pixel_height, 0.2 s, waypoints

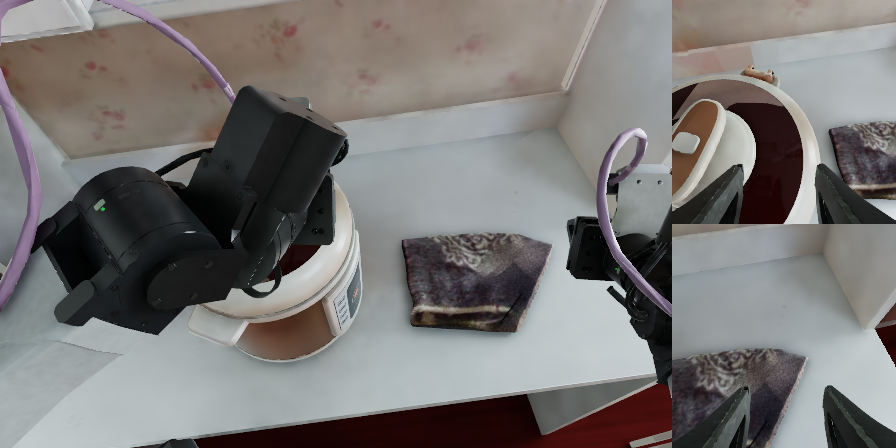R 295 459 302, 10 57 82, 99 0 -12, 41. L -72 338 291, 8 62 78, 100 -1 -9, 40. Camera 691, -7 81 58, 100 9 0

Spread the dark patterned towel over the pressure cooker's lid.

R586225219503502500499 L326184353502491500501
